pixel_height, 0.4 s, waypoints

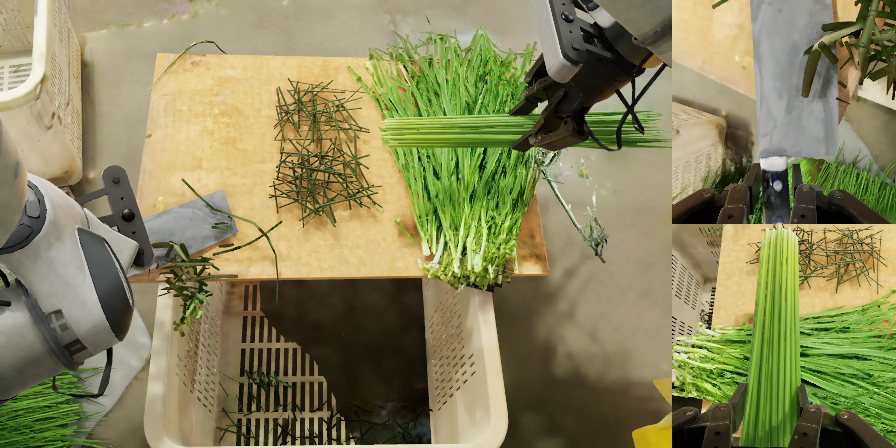R 248 698 509, -42 91 -1, -2 1 100, 45. L -317 807 387, -14 93 34, 35 37 -86, 29. Camera 863, 1 88 47, 100 -2 0

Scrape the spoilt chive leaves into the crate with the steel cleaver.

R520129165500500500460 L080252066503500502471
